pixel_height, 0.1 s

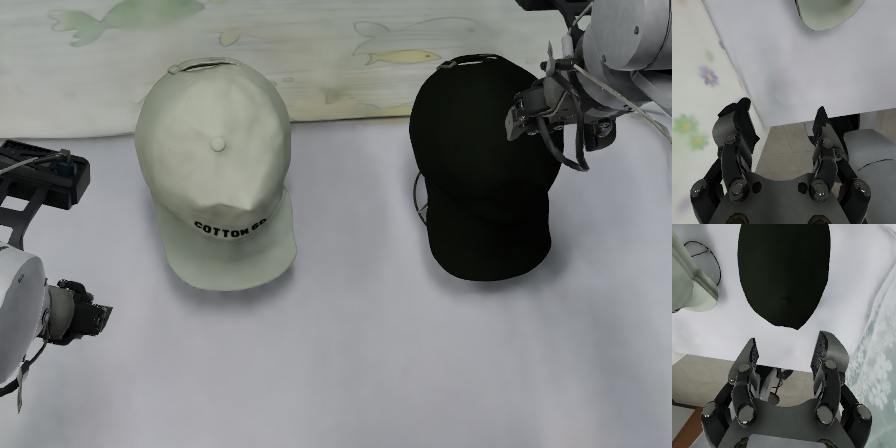R 205 718 372, -14 98 15, 98 11 14, 69. L -239 690 185, -6 97 25, 97 11 -20, 69. Camera 1023, 0 94 35, 100 0 0

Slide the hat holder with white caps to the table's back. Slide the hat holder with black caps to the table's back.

R561117335500500499501 L058306334500500500501
